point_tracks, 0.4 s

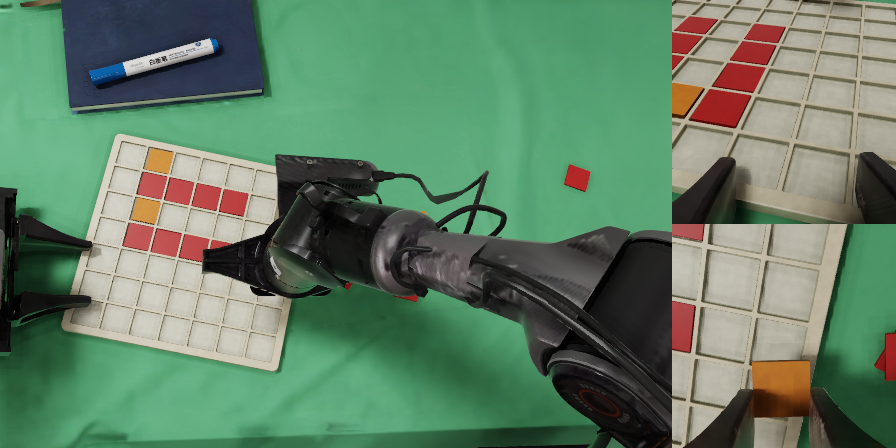R -51 49 843, -18 19 96, 98 3 18, 23. L -259 49 852, 89 8 45, 8 94 -32, 50. Camera 865, 11 -31 -94
0: (301.2, 253.9, 0.727)
1: (262.2, 272.9, 0.839)
2: (305.8, 273.8, 0.847)
10: (-53.5, 266.9, 0.798)
11: (77.2, 307.3, 0.841)
12: (78.3, 240.0, 0.863)

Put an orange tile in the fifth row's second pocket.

0: (156.7, 232.2, 0.720)
1: (132.2, 267.5, 0.827)
2: (169.0, 276.3, 0.832)
10: (-56.3, 270.2, 0.811)
11: (69.4, 313.0, 0.865)
12: (70.5, 247.1, 0.887)
